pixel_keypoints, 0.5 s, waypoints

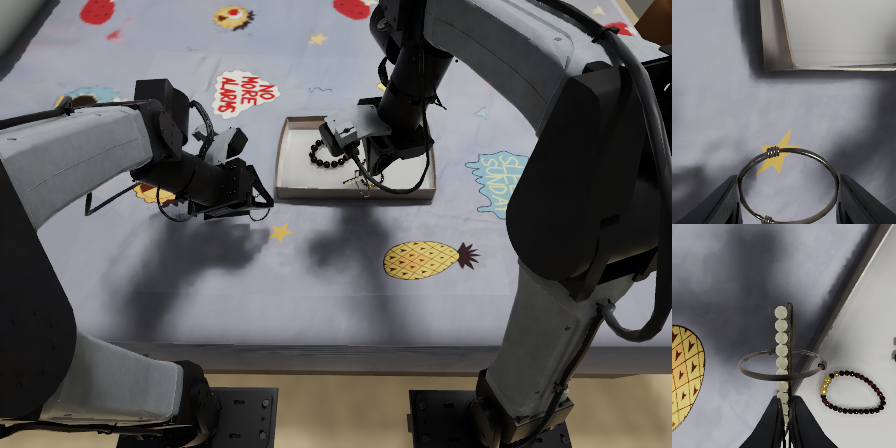R 59 -86 530, -23 58 78, -45 -78 44, 6. L -133 -32 573, 49 24 84, 87 -20 -45, 48. Camera 564, 0 -50 -87

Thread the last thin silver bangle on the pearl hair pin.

R569315501542423503536409498 L387454459476443400454462438
